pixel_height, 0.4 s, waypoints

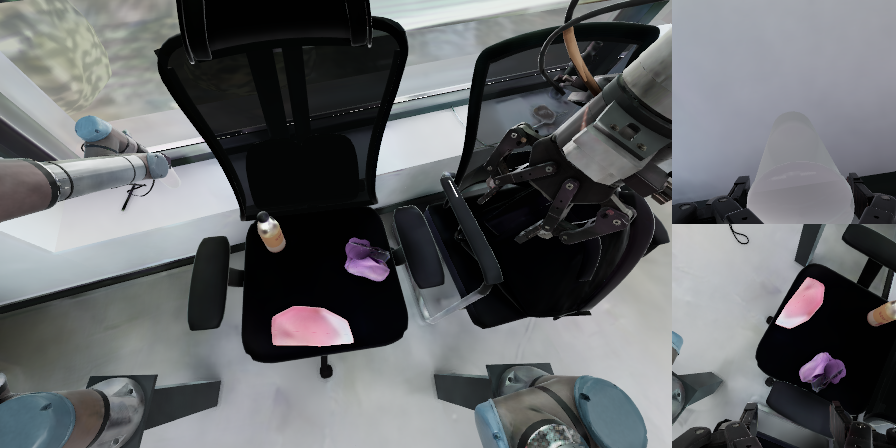R 225 307 176, -17 98 -2, -58 -8 81, 61. L -697 833 694, -3 94 34, -99 1 -11, 79. Camera 950, 0 88 47, 100 0 0

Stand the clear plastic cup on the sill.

R505215643 L158167119500500500460
